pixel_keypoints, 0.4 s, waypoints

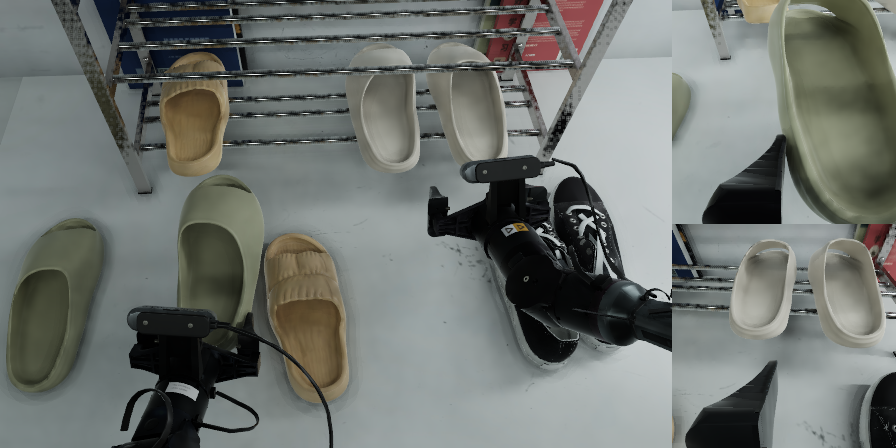R 182 -44 779, -11 -50 86, 99 -11 6, 99. L -153 119 718, 5 -46 89, 100 6 -3, 87. Camera 777, 0 -53 -85

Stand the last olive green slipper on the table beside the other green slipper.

R669521500591458500681443500 L254775535325678529275667531
